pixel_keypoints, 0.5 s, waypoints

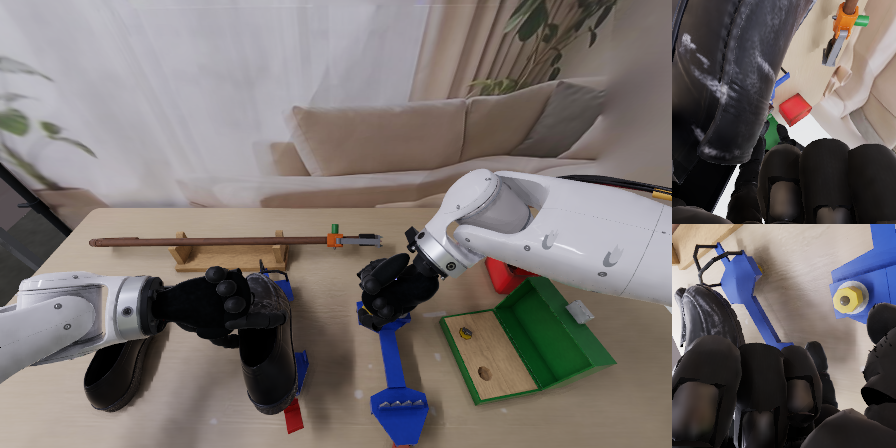R 72 140 519, 1 46 89, 88 -42 21, 40, tips -20 -125 203, 1 -177 208, -4 -124 119, -5 -129 104, 21 -117 96. L -129 156 467, 37 63 68, 86 -51 0, 62, tips -38 116 207, -13 191 202, -4 128 108, 4 136 94, 15 128 80. Camera 622, -1 -70 -72

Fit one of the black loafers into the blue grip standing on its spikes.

R548586500524625499553600501t501500500i500501500m500500500r500500500l500500500 L386599535442639529421656529t500500500l500500500
